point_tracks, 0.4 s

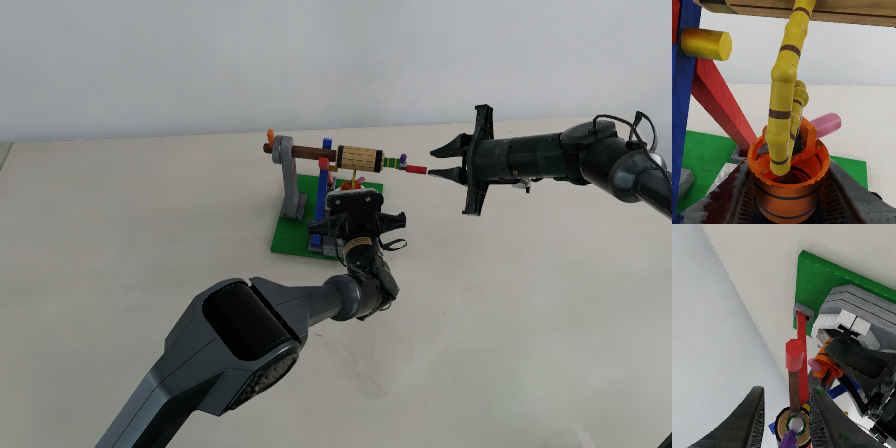R 165 -96 716, -65 -4 76, -14 99 -7, 27. L 27 -46 798, -10 -64 76, 100 -7 7, 36. Camera 714, 0 -56 -83
0: (510.0, 158.8, 0.625)
1: (441.0, 150.0, 0.718)
2: (437.4, 178.5, 0.715)
10: (360.6, 243.3, 0.707)
11: (366.8, 197.1, 0.800)
12: (335.5, 199.1, 0.796)

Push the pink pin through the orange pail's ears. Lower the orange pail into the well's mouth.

0: (510.1, 158.7, 0.625)
1: (441.1, 149.8, 0.718)
2: (437.4, 178.7, 0.715)
10: (360.6, 244.5, 0.710)
11: (363.4, 198.5, 0.803)
12: (339.1, 200.1, 0.800)
